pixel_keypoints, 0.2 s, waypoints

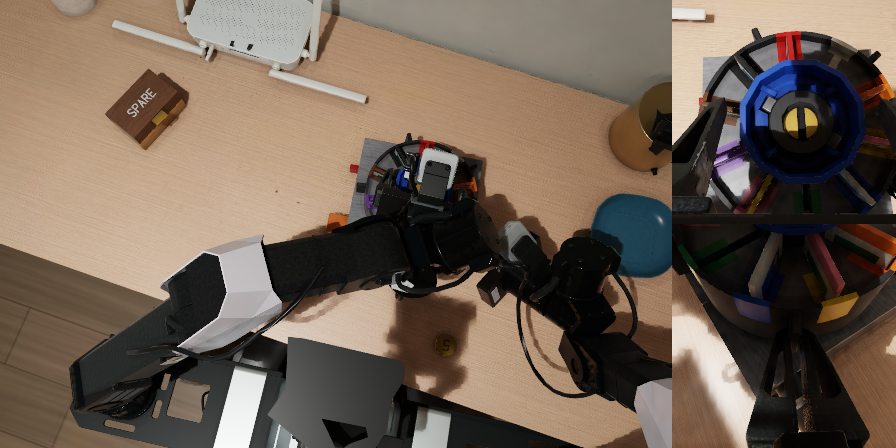R 190 25 848, -62 -48 62, 70 -70 16, 6. L 121 -53 808, 20 -58 79, 97 25 -6, 94. Camera 929, 0 -22 -98

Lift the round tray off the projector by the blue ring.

R703594499628534501638519499 L580523504630458503546428504
